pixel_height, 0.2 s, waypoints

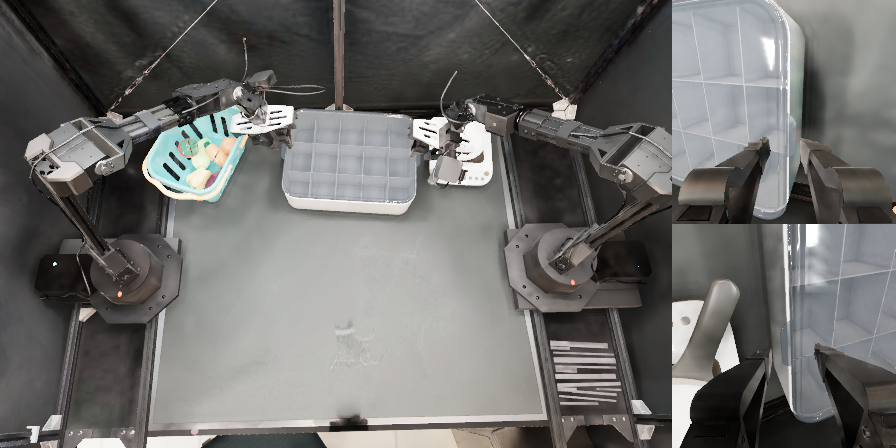R 190 968 530, -35 94 3, -93 -35 6, 41. L -126 964 552, 36 93 0, -93 36 6, 36. Camera 1069, 0 94 35, 100 0 0

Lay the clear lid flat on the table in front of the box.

R419157094500499499499 L284148093499501501499
